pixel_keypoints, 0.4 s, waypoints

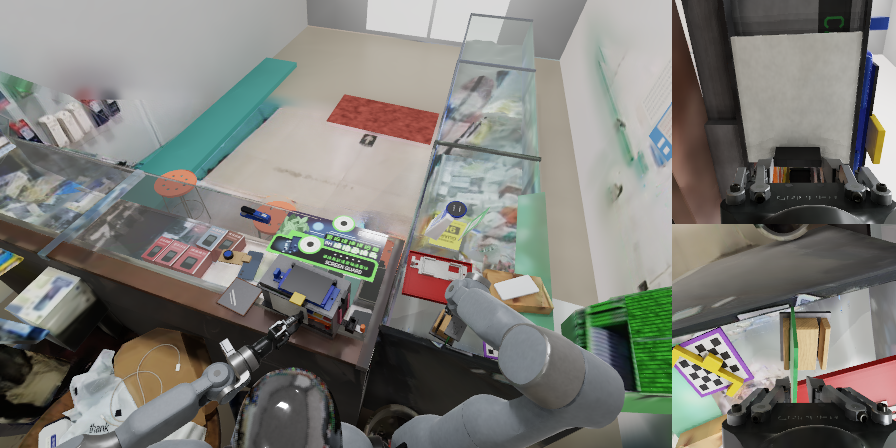R 373 287 1082, 22 38 90, -82 -43 38, 18. L -116 303 1143, 72 -46 53, 7 -71 -70, 49. Camera 1154, 1 -67 -74

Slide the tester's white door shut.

R626631500629647498615635502 L448686487478644490477657485
